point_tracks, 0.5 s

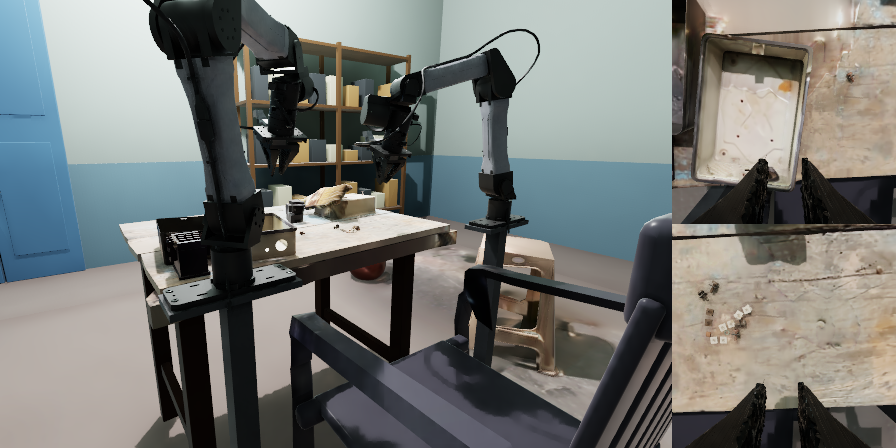R 132 -126 971, -19 84 50, 83 -14 55, 21. L -136 -124 788, -20 84 51, 84 -12 52, 22. Camera 245, 0 -97 -23
0: (394.9, 137.8, 0.911)
1: (377.4, 179.7, 0.960)
2: (388.5, 178.7, 0.982)
10: (282.6, 117.4, 0.727)
11: (284.9, 169.5, 0.799)
12: (267.7, 170.2, 0.777)

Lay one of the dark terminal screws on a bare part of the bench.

0: (390.5, 140.0, 0.898)
1: (372.7, 181.9, 0.949)
2: (384.3, 180.9, 0.971)
10: (282.6, 118.0, 0.728)
11: (283.9, 170.0, 0.799)
12: (267.2, 170.5, 0.777)
